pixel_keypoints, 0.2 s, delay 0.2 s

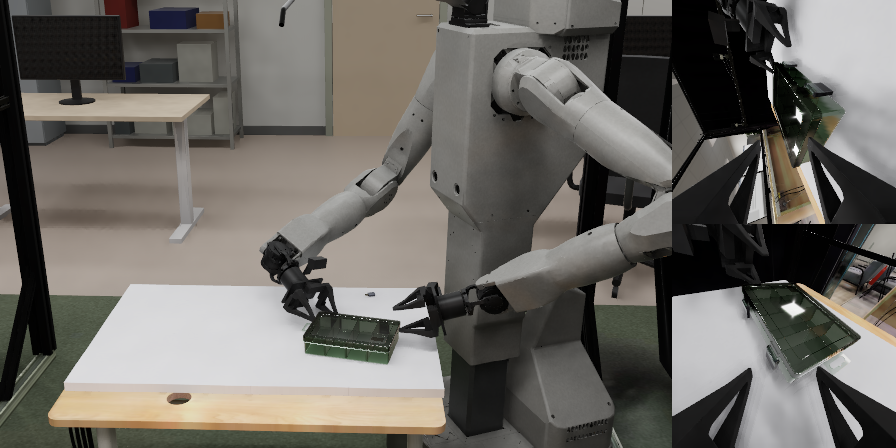R -32 217 1879, 58 63 -52, -70 6 -71, 75. L 146 213 1774, -96 26 9, 27 90 34, 56. Camera 881, 0 -94 -34

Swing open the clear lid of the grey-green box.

R460586499503631500472639497 L616621500568664501560617500
